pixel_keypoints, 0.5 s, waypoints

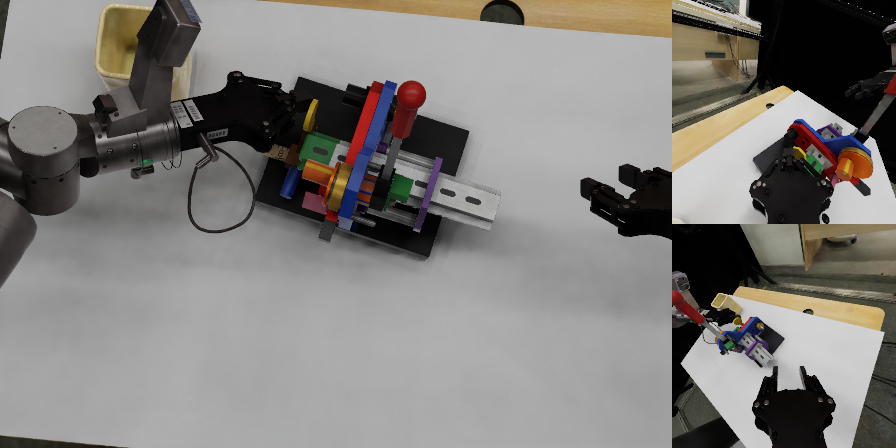R 250 -36 943, -50 -35 79, 86 -29 42, 39. L -32 -123 1036, 89 -23 39, 43 73 -54, 0. Camera 1087, 0 -20 -98

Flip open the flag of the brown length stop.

R869511500748454499800426501 L363333510479310509472290509
